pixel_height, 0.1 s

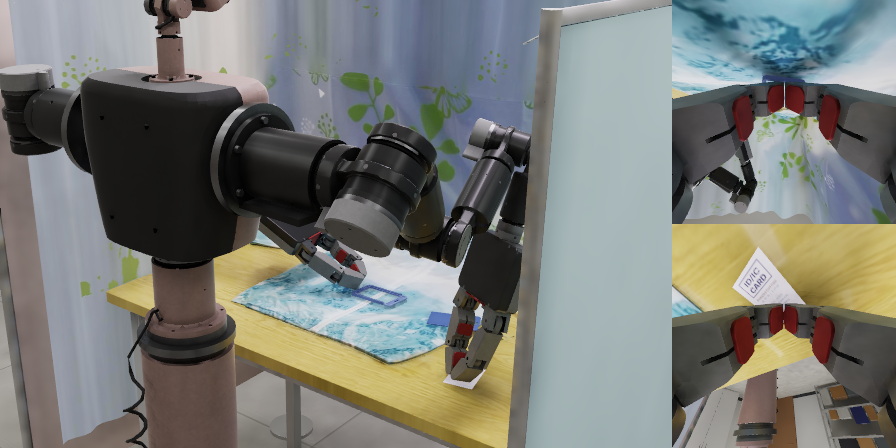R 216 743 1318, -30 94 -14, 31 -5 -95, 10. L 59 725 1703, 76 50 -41, 47 0 88, 3. Camera 752, 0 33 95, 100 0 0

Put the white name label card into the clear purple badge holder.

R455378009500501501499 L363282028500500500499
